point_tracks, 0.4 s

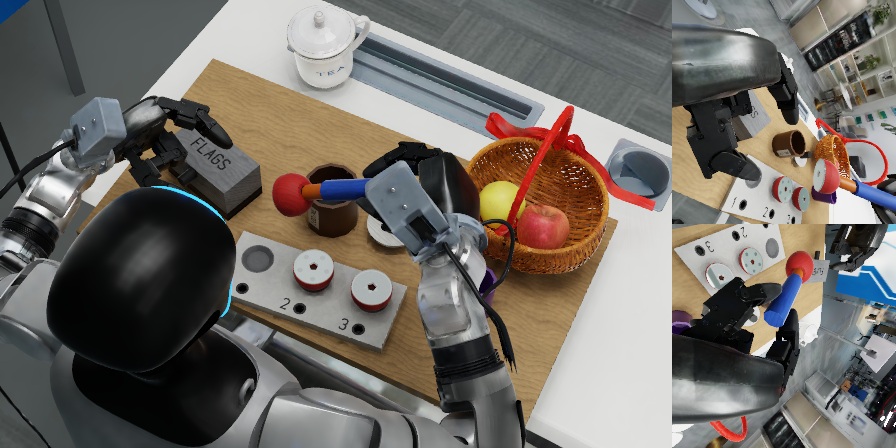R 37 -37 1177, -73 4 68, 22 -93 29, 21, tips 13 73 133, 9 98 126, -39 46 65. L -153 -66 1274, 82 57 6, -53 80 -29, 66, tips -5 -45 125, 0 -124 127, -41 -44 58. Camera 1216, 0 -56 -83
0: (459.9, 182.1, 1.095)
1: (366.1, 207.1, 1.171)
2: (373.9, 172.4, 1.182)
3: (0.013, 0.073, 0.133)
4: (0.009, 0.098, 0.126)
5: (-0.039, 0.046, 0.065)
10: (119.9, 109.2, 1.267)
11: (184.3, 196.9, 1.261)
12: (225.8, 139.1, 1.286)
13: (-0.005, -0.045, 0.125)
14: (0.000, -0.124, 0.127)
15: (-0.041, -0.044, 0.058)

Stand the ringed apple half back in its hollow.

0: (473.4, 273.0, 1.142)
1: (375.4, 231.5, 1.191)
2: (385.4, 217.3, 1.196)
4: (0.009, 0.099, 0.126)
10: (187.2, 106.4, 1.285)
11: (241.1, 184.4, 1.231)
12: (291.1, 131.6, 1.268)
13: (-0.004, -0.045, 0.125)
14: (0.000, -0.123, 0.127)
